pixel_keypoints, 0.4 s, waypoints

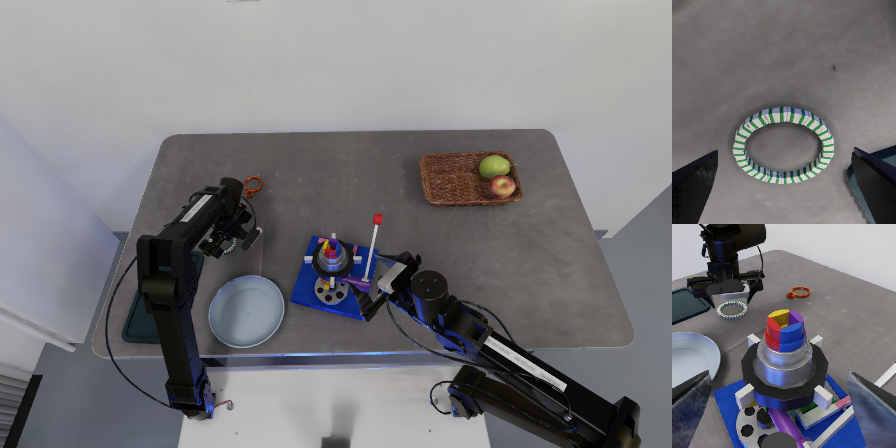R 62 101 813, -66 -37 65, 70 -61 37, 83. L -313 44 1090, -22 41 89, -48 75 -46, 82. Camera 986, -3 -53 -85

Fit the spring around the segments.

R573612500511596498546545501 L390504532380551528403508530
